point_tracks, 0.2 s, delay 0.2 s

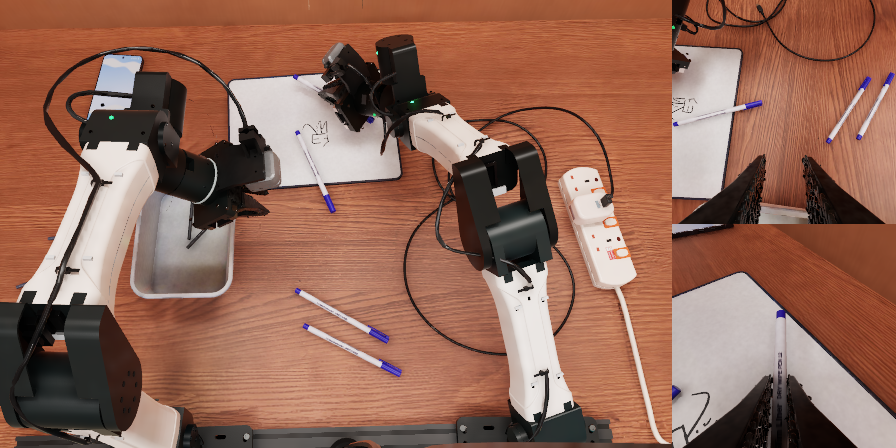R -14 -231 1015, -71 -25 66, 54 -79 28, 8. L -102 -31 790, 64 22 73, 10 92 -37, 23. Camera 905, 0 -35 -93
0: (380.0, 99.6, 0.936)
1: (323.5, 98.3, 1.011)
2: (332.1, 86.6, 1.019)
10: (188.2, 176.3, 0.702)
11: (261.9, 215.9, 0.782)
12: (260.3, 186.9, 0.798)

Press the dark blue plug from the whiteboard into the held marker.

0: (381.6, 109.3, 0.956)
1: (327.4, 108.2, 1.033)
2: (334.0, 99.4, 1.040)
10: (188.2, 176.1, 0.702)
11: (261.9, 216.0, 0.782)
12: (260.3, 186.5, 0.798)
